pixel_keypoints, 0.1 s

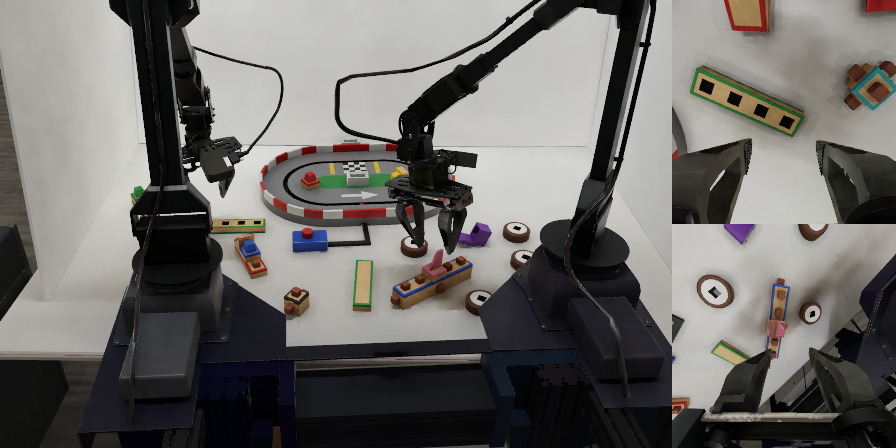R 162 25 1052, 18 91 38, 67 17 -72, 55. L -250 -55 1234, -1 78 63, -88 28 -37, 53. Camera 713, 0 -84 -55

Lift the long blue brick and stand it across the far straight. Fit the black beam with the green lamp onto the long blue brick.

R567447480563528500597551496 L337369525324451526362435529
